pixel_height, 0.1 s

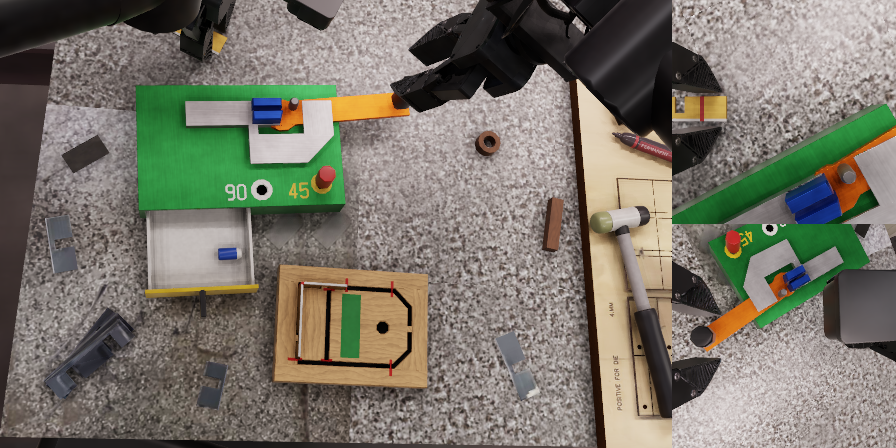R 213 742 342, -31 94 16, 46 0 89, 40. L 10 853 419, 0 100 0, -42 0 -91, 32. Camera 866, 17 96 24, 98 -18 0

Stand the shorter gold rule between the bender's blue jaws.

R415073124500500500501 L208035013500500500499
